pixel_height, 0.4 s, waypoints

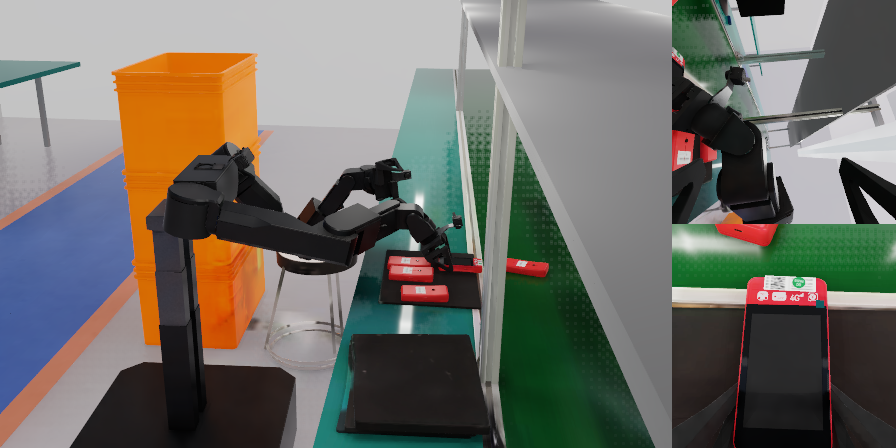R 314 780 1816, 61 79 -8, -12 -1 -99, 61. L 189 602 1966, 54 -9 -84, -13 -99 2, 99. Base. Camera 803, 0 34 94, 100 0 0

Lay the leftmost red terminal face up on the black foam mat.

R448266015502500501459 L401187199500500500501 B500500500
